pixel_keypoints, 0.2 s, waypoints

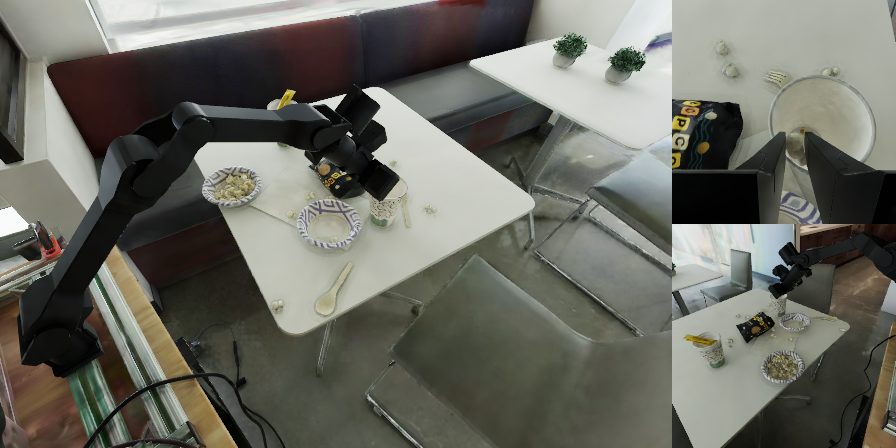R 82 -109 737, 52 19 83, 60 61 -52, 12. Camera 622, 3 -66 -75

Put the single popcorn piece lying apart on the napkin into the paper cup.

R524409515547433508553442512
